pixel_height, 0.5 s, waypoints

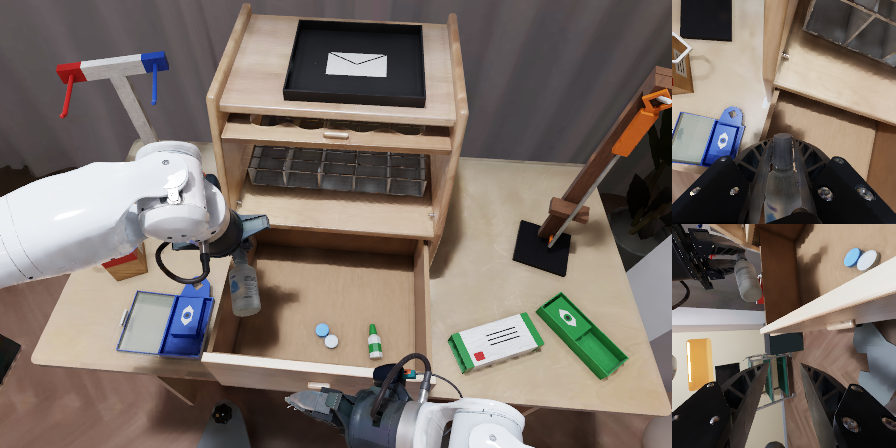R -54 657 129, -85 43 31, 41 90 -13, 38. L -166 627 370, 10 96 27, 97 -15 18, 23. Camera 821, 0 83 56, 100 0 0

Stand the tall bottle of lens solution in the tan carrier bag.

R336356201509464449501 L182212240561491490477
